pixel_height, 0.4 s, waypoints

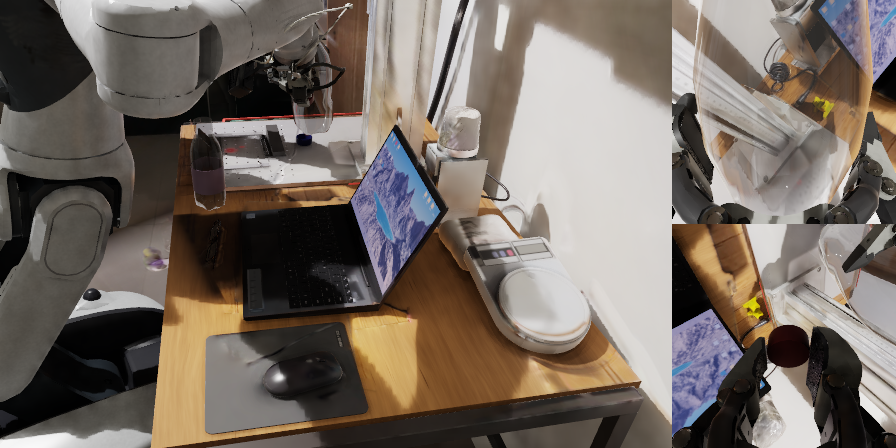R -49 366 1014, 6 77 63, -3 -63 78, 32. L -34 375 1168, 88 24 -42, -48 51 -72, 107. Camera 624, 2 54 84, 100 -3 0

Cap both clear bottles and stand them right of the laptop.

R305032366494439458493 L314074249502500500493
